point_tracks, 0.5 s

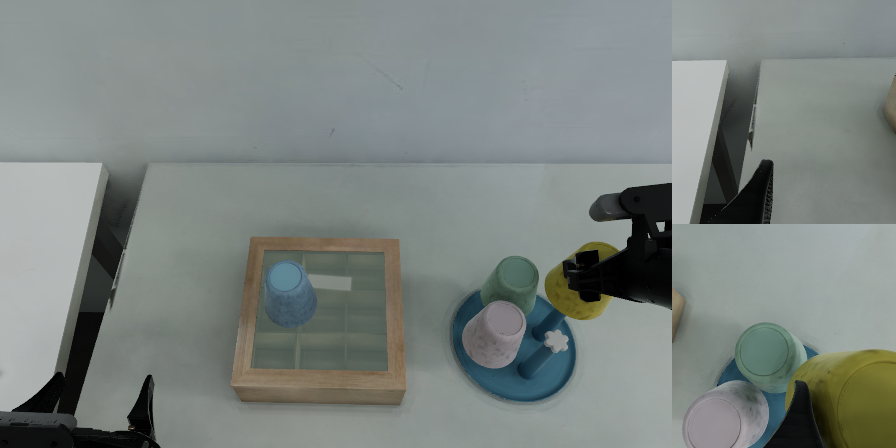R 315 50 609, -7 -1 100, 99 -11 7, 62. L -277 192 603, 1 -61 79, 100 4 2, 100. Camera 763, -1 -55 -84
0: (671.6, 277.2, 0.490)
1: (565.5, 269.7, 0.607)
2: (631.2, 261.5, 0.612)
10: (57.5, 489.4, 0.507)
11: (153.5, 387.8, 0.604)
12: (51.9, 384.2, 0.602)

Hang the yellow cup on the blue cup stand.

0: (650.7, 299.4, 0.531)
1: (559.5, 289.5, 0.647)
2: (609.5, 281.1, 0.653)
10: (57.5, 489.4, 0.507)
11: (153.5, 387.7, 0.603)
12: (51.9, 384.1, 0.602)
